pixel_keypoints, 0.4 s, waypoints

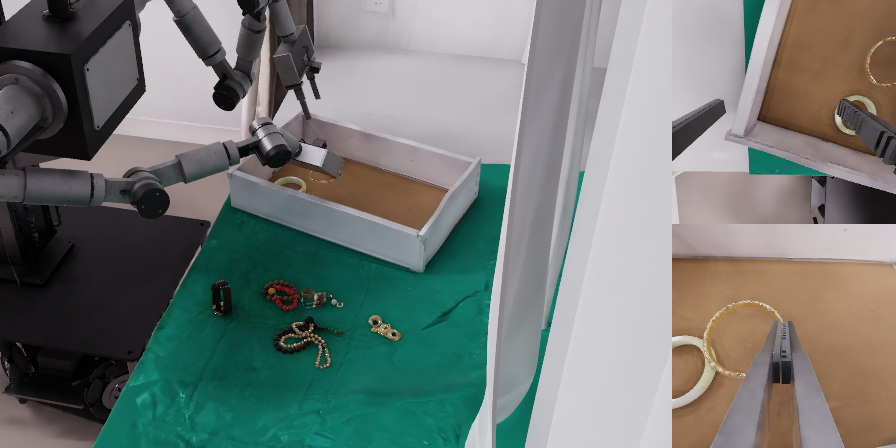R -7 -115 2115, 47 26 84, 81 27 -53, 2. L -58 -291 2218, 29 80 52, -21 59 -78, 92. Camera 1275, 0 -80 -61

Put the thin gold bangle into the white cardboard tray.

R469429515493451512499454514
